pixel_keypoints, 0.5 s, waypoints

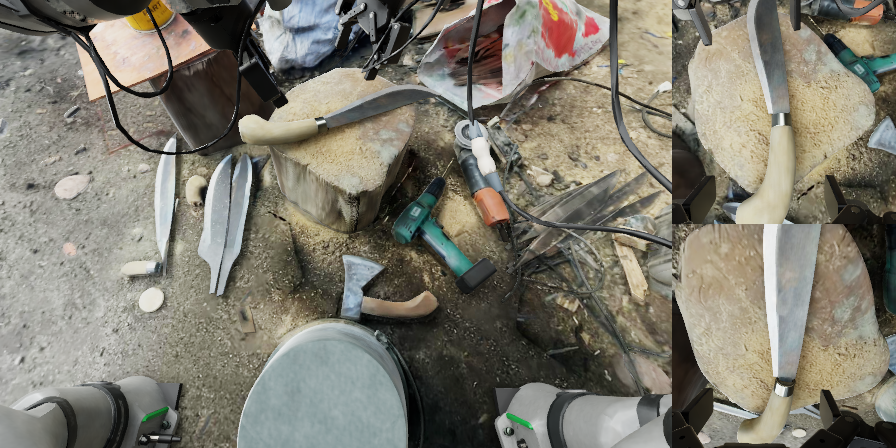R 31 -286 586, -34 56 75, 54 77 -34, 89. L -100 -227 537, 34 29 89, 36 84 -41, 89. Camera 711, 0 -43 -90

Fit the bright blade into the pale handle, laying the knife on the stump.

R550153491504236497539293491 L386208501443335499425266503
